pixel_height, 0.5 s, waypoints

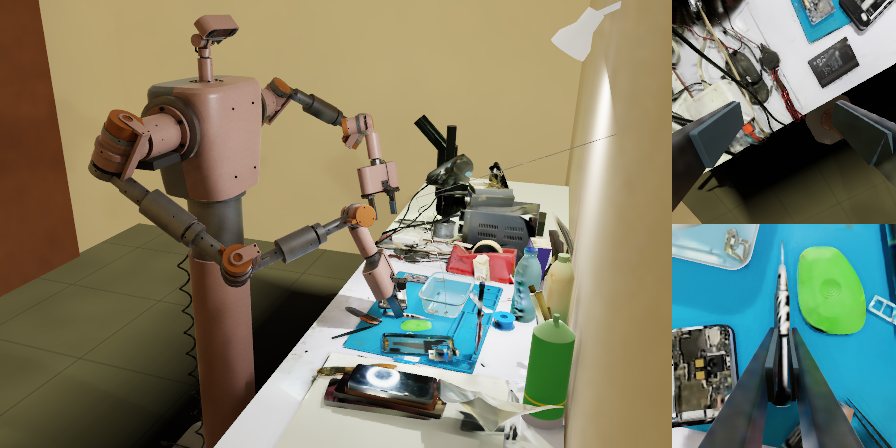R 164 743 1366, 44 90 -8, -19 0 -98, 7. L 154 615 1786, 17 97 -20, -76 0 -64, 78. Camera 762, 0 34 94, 100 0 0

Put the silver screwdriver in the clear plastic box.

R398294073500500500493 L384213147500500500501
